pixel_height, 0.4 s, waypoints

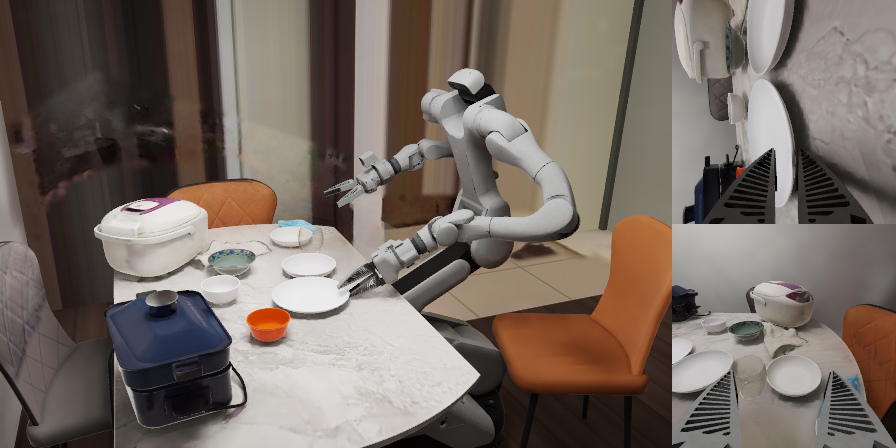R -9 658 2070, -87 38 -32, -35 -1 94, 119. L 25 790 1598, -85 50 -15, 49 87 9, 27. Camera 817, 0 34 94, 100 0 0

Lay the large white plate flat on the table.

R334198159500500500499 L345290028500500500473
